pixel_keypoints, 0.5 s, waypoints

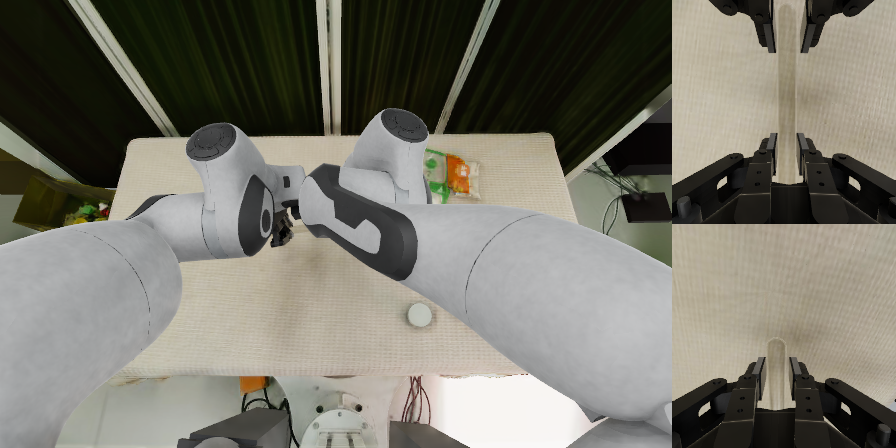R -5 -3 779, -30 40 87, 13 92 -38, 22. L -104 9 776, 18 36 92, 14 91 -38, 17. Camera 863, 0 -38 -92

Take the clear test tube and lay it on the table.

R517458500497491495498504505 L431472500453533490449483510
